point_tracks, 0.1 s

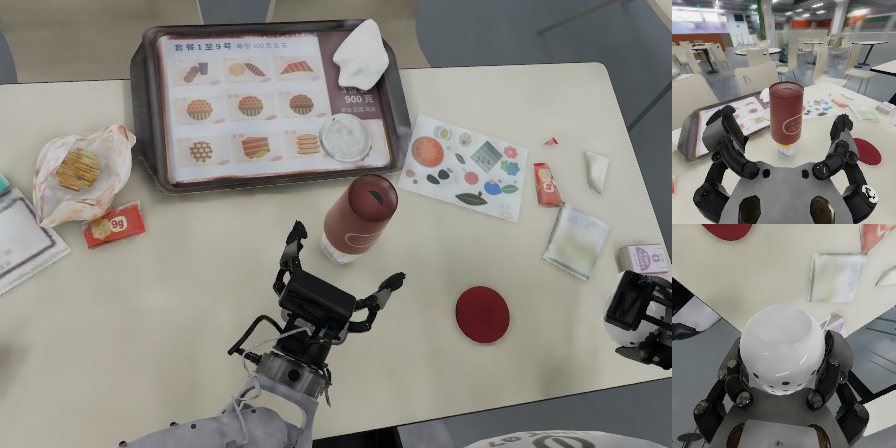R 427 137 807, -28 4 96, 47 -87 17, 99. L 17 26 663, 41 -87 28, 90 44 3, 120. Camera 838, 18 -29 -94
0: (710.5, 331.4, 0.692)
1: (617.6, 356.7, 0.797)
2: (648.8, 282.4, 0.817)
10: (307.2, 339.8, 0.629)
11: (403.7, 271.4, 0.665)
12: (297.0, 219.9, 0.661)

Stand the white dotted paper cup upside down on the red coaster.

0: (726.6, 335.9, 0.685)
1: (626.7, 339.9, 0.787)
2: (649.2, 292.0, 0.801)
10: (307.1, 339.9, 0.629)
11: (403.7, 271.5, 0.665)
12: (296.8, 219.9, 0.661)
